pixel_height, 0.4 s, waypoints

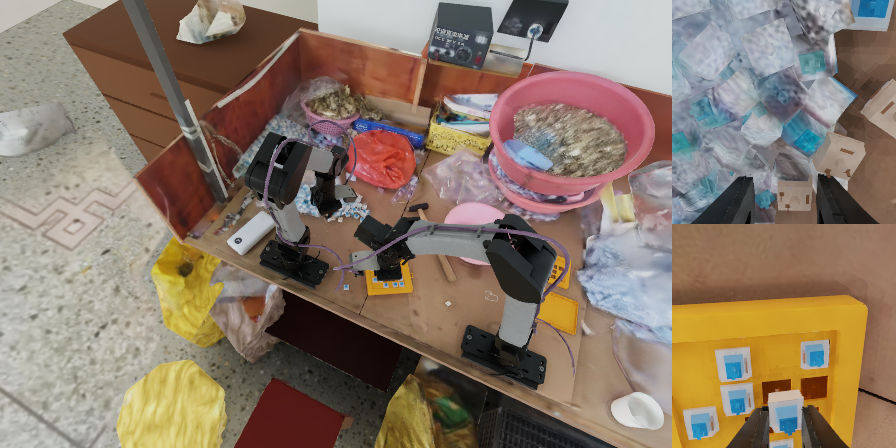R 133 883 415, -5 99 16, -6 -16 99, 13. L -30 905 626, -1 100 0, 42 0 -91, 24. Camera 928, 0 84 54, 100 0 0

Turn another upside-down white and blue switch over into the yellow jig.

R383271045503500505496 L326213023500501500501
